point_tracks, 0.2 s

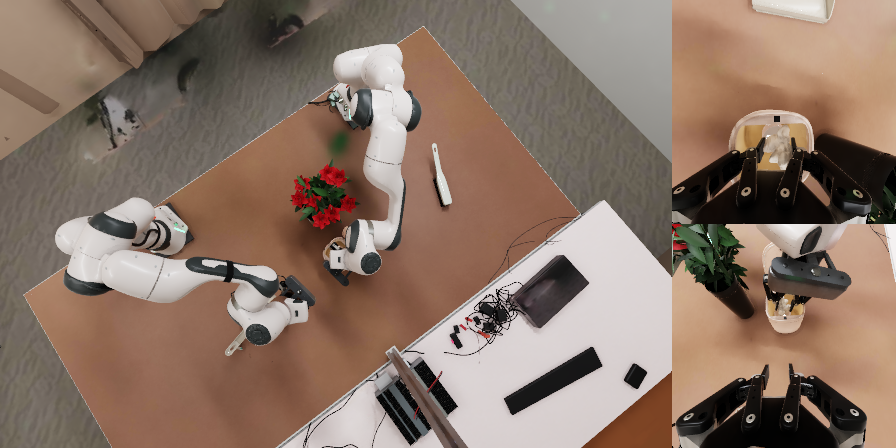R -130 241 1226, 25 -18 95, 72 70 -6, 37. L 8 126 1351, -29 2 96, -69 -70 -19, 46. Camera 1472, 0 -14 -99
0: (288.7, 301.5, 1.112)
1: (295.8, 283.2, 1.228)
2: (306.6, 293.9, 1.224)
10: (347.4, 256.7, 1.236)
11: (332.5, 249.1, 1.344)
12: (343.5, 260.0, 1.357)

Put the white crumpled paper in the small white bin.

0: (288.7, 301.5, 1.112)
1: (295.9, 283.2, 1.228)
2: (306.6, 293.9, 1.224)
10: (348.0, 254.7, 1.237)
11: (336.6, 250.3, 1.350)
12: (341.0, 254.9, 1.355)
